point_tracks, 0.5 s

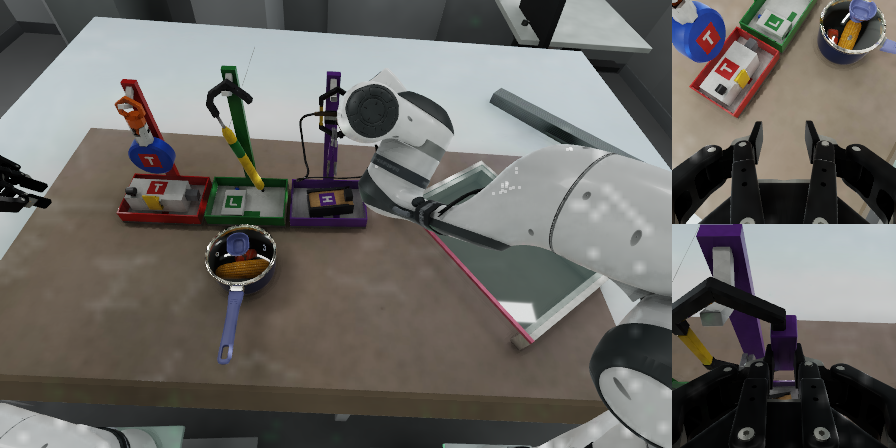R 40 -237 796, -3 -26 96, 100 3 4, 19. L -567 -56 674, 41 26 87, 53 71 -46, 44. Camera 851, 5 -57 -82
0: (358.3, 118.1, 0.681)
1: (344.9, 119.1, 0.796)
2: (362.0, 119.8, 0.797)
10: (-43.8, 169.8, 0.569)
11: (43.2, 206.3, 0.659)
12: (38.6, 183.7, 0.688)

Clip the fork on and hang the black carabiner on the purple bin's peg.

0: (353.9, 114.6, 0.707)
1: (344.5, 116.7, 0.823)
2: (353.0, 117.0, 0.824)
10: (-43.8, 169.8, 0.569)
11: (43.2, 206.2, 0.659)
12: (38.6, 183.7, 0.688)
